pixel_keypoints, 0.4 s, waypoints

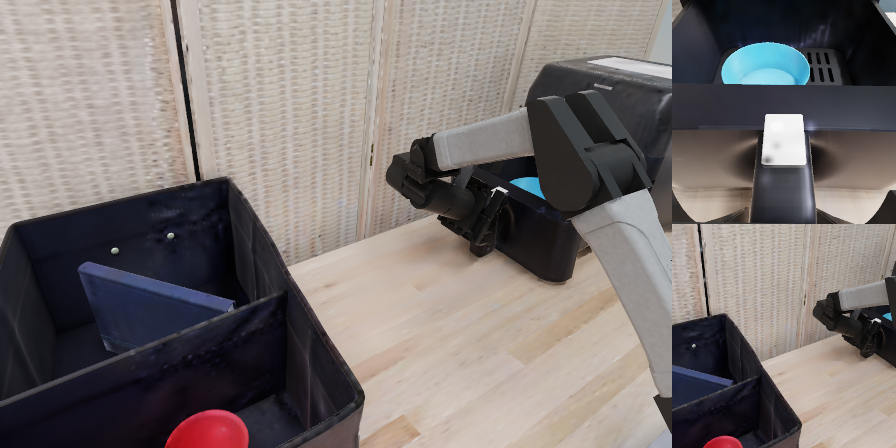R 272 19 856, 78 17 61, 49 44 -75, 56. Camera 491, 2 -86 -50

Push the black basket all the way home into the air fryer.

R603492494627493497658523492
